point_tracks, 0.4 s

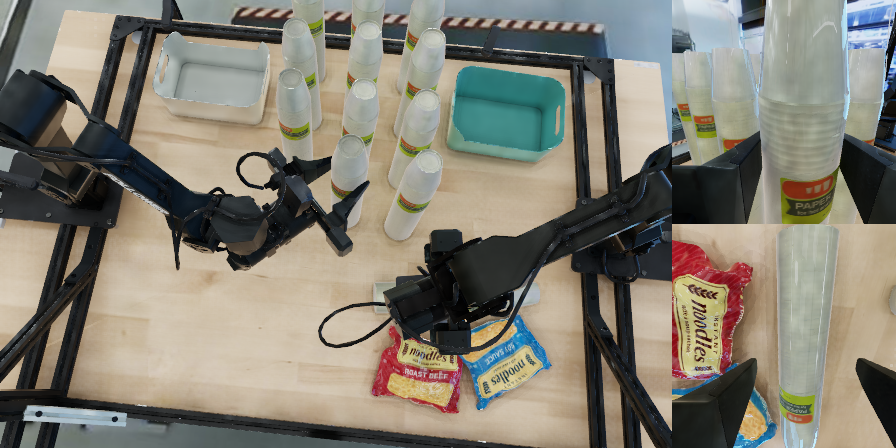R 164 112 817, -2 21 98, -3 -98 21, 73. L 21 -73 744, 80 -57 19, 61 76 -24, 49. Camera 891, 1 -31 -95
0: (459.2, 288.2, 0.700)
1: (442.3, 325.0, 0.808)
2: (438.1, 265.5, 0.827)
10: (282.4, 221.1, 0.721)
11: (365.6, 191.0, 0.736)
12: (336.3, 155.6, 0.752)

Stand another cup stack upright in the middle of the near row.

0: (449.6, 289.8, 0.748)
1: (435.2, 324.5, 0.856)
2: (431.9, 267.9, 0.875)
10: (284.9, 225.8, 0.740)
11: (357.1, 185.4, 0.759)
12: (345.8, 171.7, 0.765)
